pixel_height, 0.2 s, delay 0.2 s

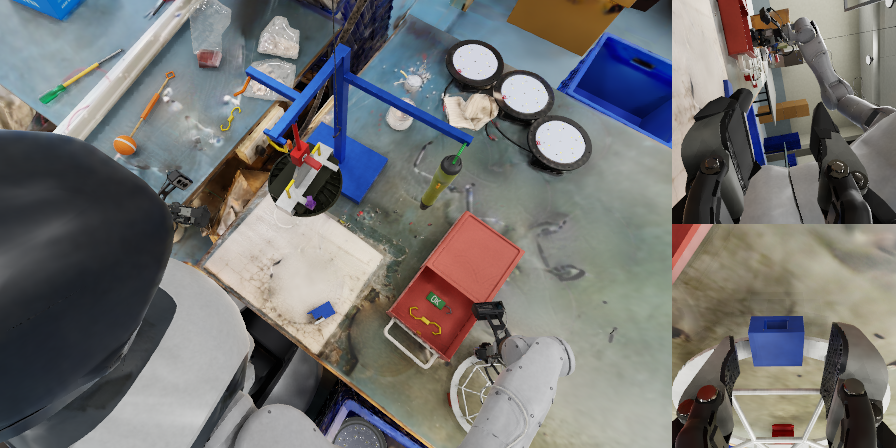R 397 944 -47, 1 100 0, 100 -1 8, 55. L -361 847 300, 99 -10 -11, -11 -99 -8, 34. Camera 992, 0 95 31, 100 0 0

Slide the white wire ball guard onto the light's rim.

R486351045500501501445 L202215145500500500501
